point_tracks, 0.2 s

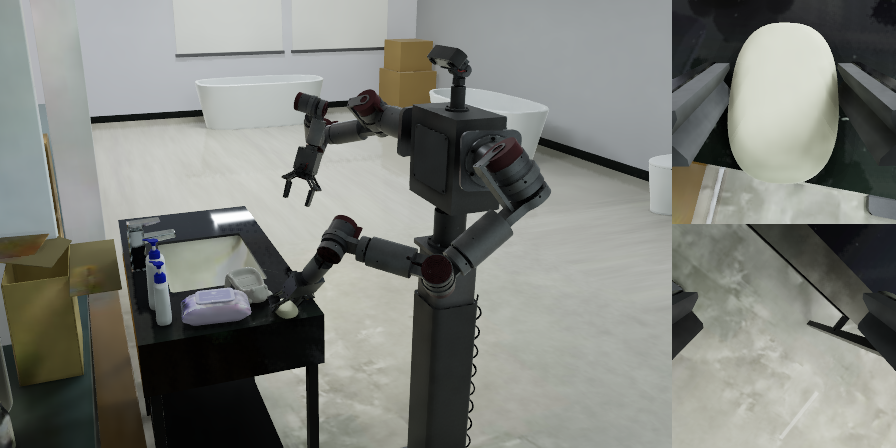R -145 -76 2341, -28 93 22, -85 -35 40, 82. L -144 228 1817, -37 46 81, 86 -14 48, 59. Camera 859, 0 -94 -34
0: (304.8, 171.2, 2.314)
1: (307.6, 207.7, 2.320)
2: (284.2, 198.2, 2.361)
10: (298.6, 289.4, 1.721)
11: (297.2, 302.8, 1.836)
12: (271.7, 308.5, 1.798)

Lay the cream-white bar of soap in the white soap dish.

0: (304.8, 171.1, 2.315)
1: (307.6, 207.7, 2.320)
2: (284.2, 198.2, 2.361)
10: (298.6, 288.8, 1.719)
11: (294.3, 303.0, 1.831)
12: (274.6, 307.3, 1.801)
